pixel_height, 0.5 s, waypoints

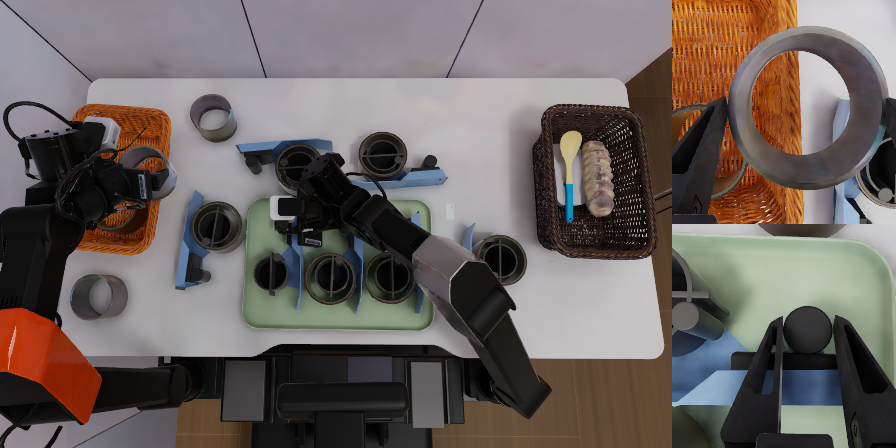R -109 788 161, -75 66 -2, -3 -1 100, 26. L -342 678 232, 6 83 56, 100 0 -9, 84. Camera 847, -1 98 20, 100 1 0

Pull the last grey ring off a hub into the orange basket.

R283224059500500500474 L089127166499463500459
